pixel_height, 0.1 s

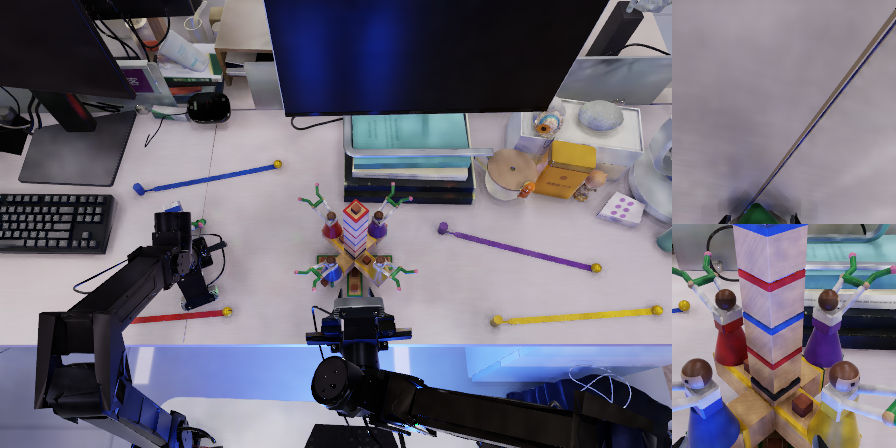R 14 773 230, -3 24 97, 100 0 4, 45. L -332 929 367, -15 90 41, -93 1 -36, 22. Camera 945, -2 90 43, 100 3 0

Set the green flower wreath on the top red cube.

R370276225513465505501 L192256015500500500488
